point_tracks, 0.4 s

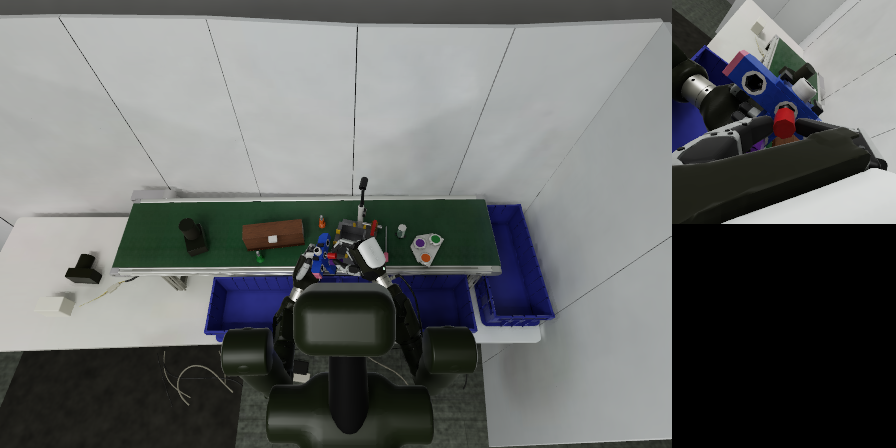R -5 95 1104, -91 3 41, -12 -97 -20, 18, tips -5 127 169, -7 165 175, -15 118 112, -34 121 109, -54 124 107. L -76 96 1132, 23 -45 -86, 23 -84 50, 22, tips 5 131 166, 8 174 170, 20 125 109, 38 127 108, 58 129 106. Camera 1270, -2 -51 -86
0: (372.8, 255.9, 1.055)
1: (335.2, 262.0, 1.107)
2: (333.6, 249.7, 1.100)
3: (-0.005, 0.127, 0.169)
4: (-0.007, 0.165, 0.175)
5: (-0.015, 0.118, 0.112)
6: (-0.034, 0.121, 0.109)
7: (-0.054, 0.124, 0.107)
10: (304.7, 269.0, 1.236)
11: (312.8, 249.3, 1.143)
12: (309.2, 261.5, 1.122)
13: (0.005, 0.131, 0.166)
14: (0.008, 0.174, 0.170)
15: (0.020, 0.125, 0.109)
16: (0.038, 0.127, 0.108)
17: (0.058, 0.129, 0.106)

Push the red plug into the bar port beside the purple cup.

0: (368.7, 255.5, 1.060)
1: (330.9, 258.6, 1.110)
2: (330.0, 252.2, 1.106)
10: (305.4, 269.4, 1.234)
11: (312.6, 252.8, 1.136)
12: (310.9, 258.6, 1.126)
13: (0.005, 0.130, 0.166)
